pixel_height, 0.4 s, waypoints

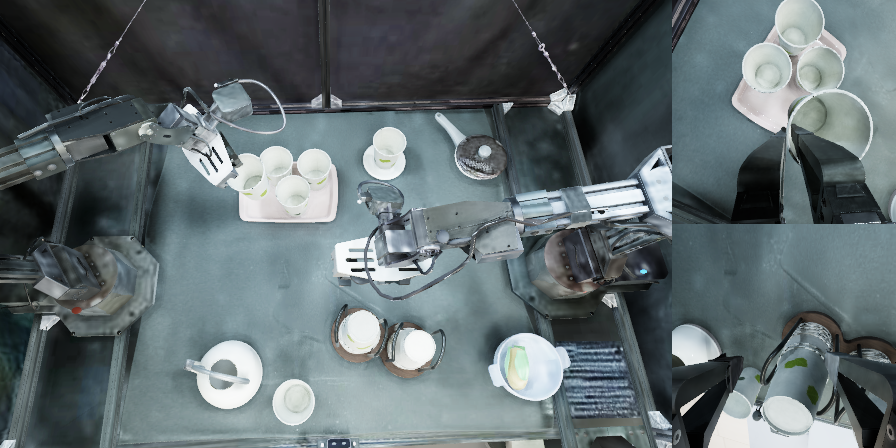R 49 651 134, -27 96 -4, 96 28 5, 61. L -177 650 354, 38 90 20, 56 -5 -83, 1. Camera 838, 1 94 34, 100 -1 0

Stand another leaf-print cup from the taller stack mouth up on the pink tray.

R360300174505493468501 L242177103492495507499
